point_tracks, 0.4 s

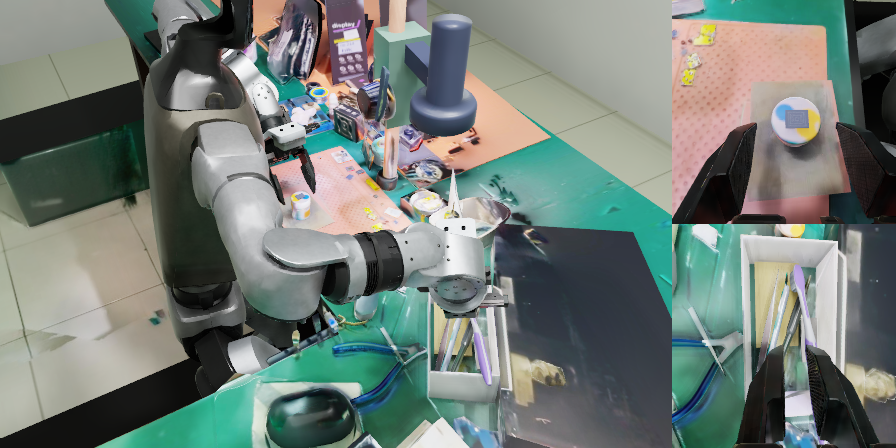R 158 107 819, 21 38 90, 98 -6 -21, 13. L -66 -52 1084, 37 93 2, -86 35 -37, 53. Camera 731, -2 -74 -67
0: (455.4, 279.3, 0.711)
1: (446.5, 308.1, 0.822)
2: (472.8, 307.2, 0.815)
10: (270.7, 127.0, 1.081)
11: (277.8, 200.3, 1.071)
12: (315.8, 185.9, 1.097)

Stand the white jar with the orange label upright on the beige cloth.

0: (455.4, 279.4, 0.711)
1: (446.8, 308.2, 0.822)
2: (472.8, 307.3, 0.815)
10: (267.5, 113.0, 1.070)
11: (275.1, 186.8, 1.058)
12: (313.9, 172.3, 1.086)
